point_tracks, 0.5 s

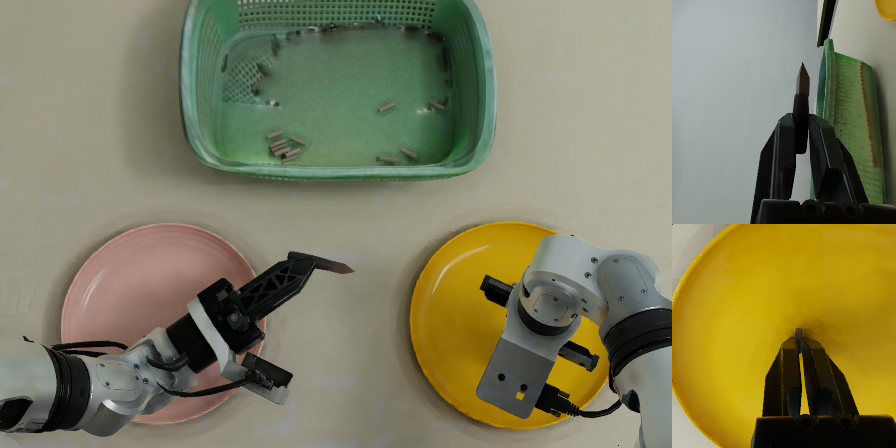R 177 120 915, -3 45 89, -90 -41 17, 4. L -28 38 848, 82 -56 8, 4 20 98, 11. Camera 927, 0 -30 -95
0: (550.7, 301.8, 0.808)
1: (532.9, 354.7, 0.913)
2: (509.8, 344.0, 0.917)
10: (191.0, 344.7, 0.838)
11: (305.7, 270.0, 0.863)
12: (303.3, 264.7, 0.833)

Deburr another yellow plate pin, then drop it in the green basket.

0: (548.7, 299.2, 0.770)
1: (501.9, 336.1, 0.881)
2: (486.5, 320.4, 0.882)
10: (191.0, 344.8, 0.838)
11: (305.2, 269.2, 0.858)
12: (303.7, 265.7, 0.838)
